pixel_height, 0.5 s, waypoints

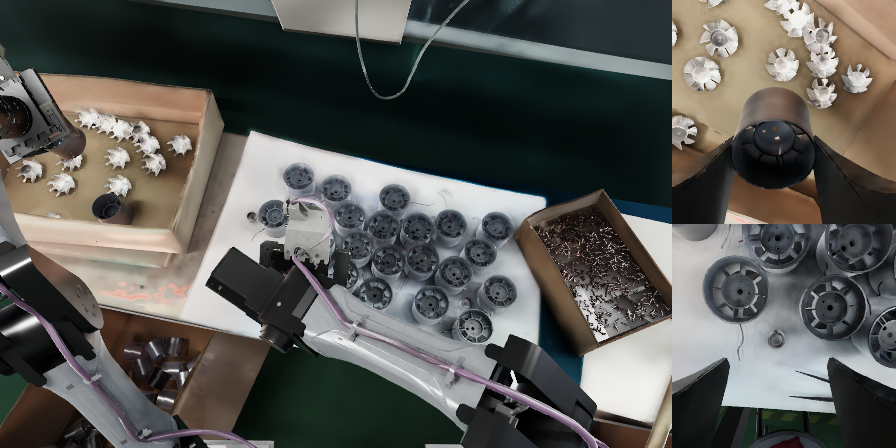R -43 722 216, 11 77 63, 99 -2 -14, 74. L -440 631 431, -10 79 60, 90 -19 40, 53. Camera 814, 0 91 41, 100 0 0

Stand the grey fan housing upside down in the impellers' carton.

R310284099508509500499 L058172107465510510483
